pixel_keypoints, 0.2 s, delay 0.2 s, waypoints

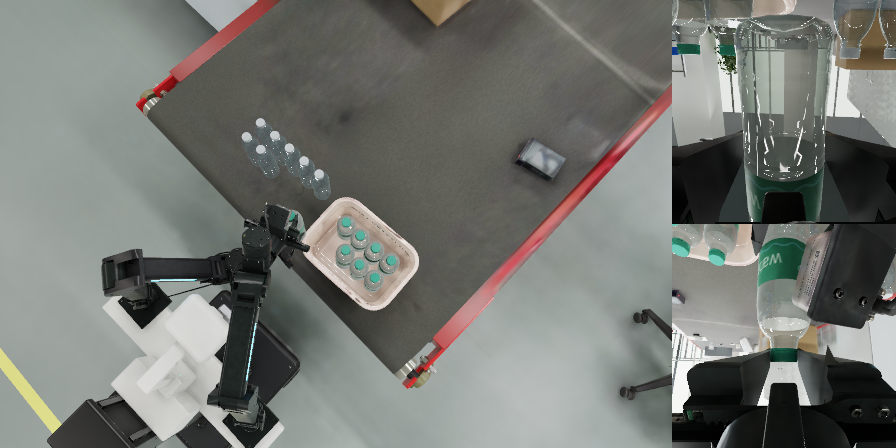R -117 -18 1133, 34 -63 70, -92 -39 10, 28. L -117 9 1251, 77 -60 21, -63 -75 18, 57. Camera 1488, 0 -23 -97

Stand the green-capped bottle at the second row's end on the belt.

R428531505465500501445480504 L426547498453496496462511503
